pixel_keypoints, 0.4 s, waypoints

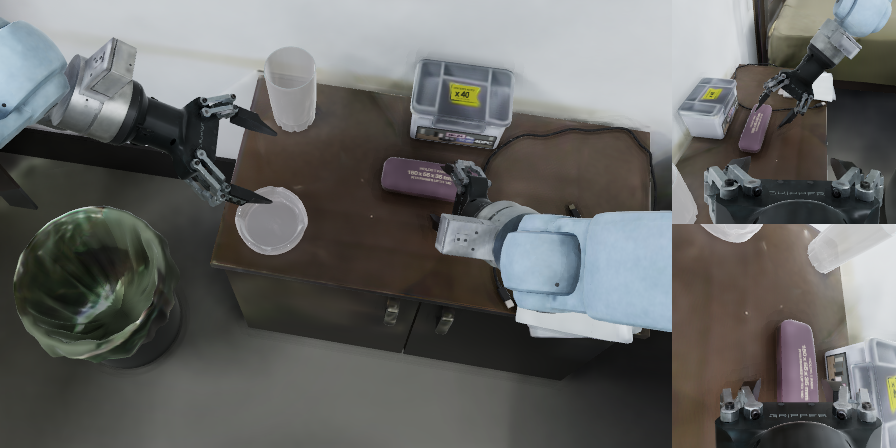R 142 -44 1006, -24 -28 93, 17 -95 -25, 67. L -76 -67 856, 79 27 55, -4 92 -39, 88. Camera 1384, 0 -40 -92

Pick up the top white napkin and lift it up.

R655517452607524458639433462 L344364500433480499439354501
